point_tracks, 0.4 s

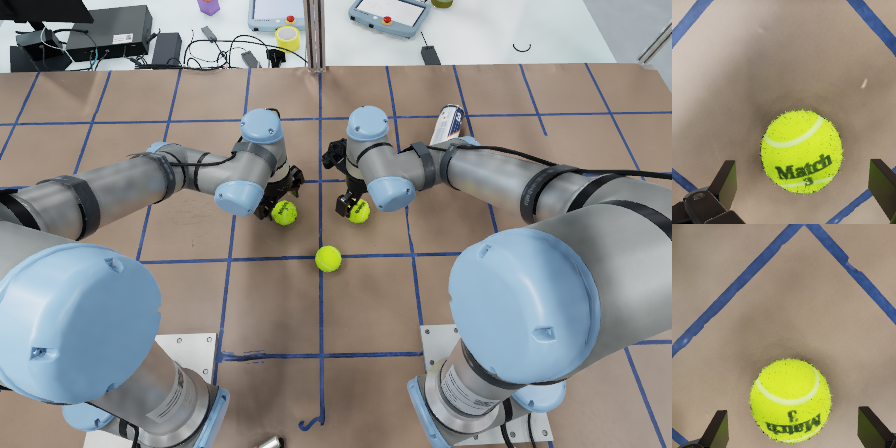R 58 -52 938, -1 44 90, 67 -66 33, 87. L -140 -45 932, -1 44 90, 68 -66 33, 87. Camera 888, 1 -44 -90
0: (361.3, 179.0, 0.830)
1: (344.6, 217.6, 0.921)
2: (371.2, 191.4, 0.956)
10: (276.0, 181.8, 0.825)
11: (297.1, 193.8, 0.950)
12: (267.2, 220.3, 0.915)

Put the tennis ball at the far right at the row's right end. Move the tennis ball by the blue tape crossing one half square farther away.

0: (361.7, 175.9, 0.818)
1: (344.6, 215.3, 0.909)
2: (371.7, 188.7, 0.944)
10: (275.4, 178.5, 0.813)
11: (296.8, 191.1, 0.938)
12: (266.6, 217.8, 0.903)
